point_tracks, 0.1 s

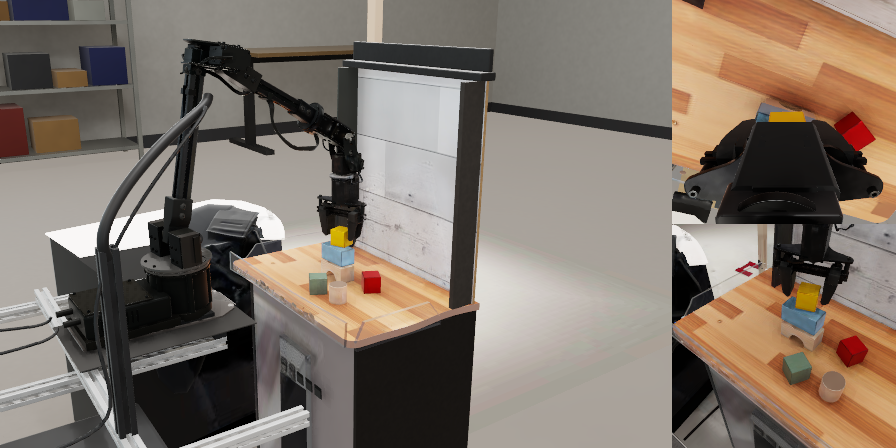R 9 10 1180, 0 96 29, 82 17 -55, 48. Camera 445, 0 -95 -30
0: (341.2, 162.5, 1.144)
1: (325.5, 226.4, 1.198)
2: (357.1, 233.2, 1.161)

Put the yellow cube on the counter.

0: (342.7, 166.7, 1.143)
1: (336.8, 232.6, 1.185)
2: (348.3, 235.2, 1.171)
